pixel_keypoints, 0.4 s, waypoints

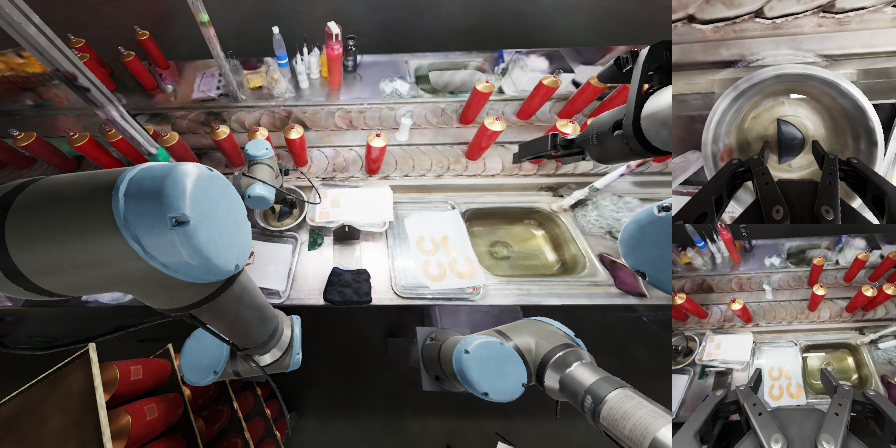R 393 -126 428, 4 -4 100, 100 2 -4, 87. L -211 -49 876, 3 49 87, 100 3 -5, 67. Camera 766, -3 -45 -89

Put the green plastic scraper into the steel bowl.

L438451481459480483435479483
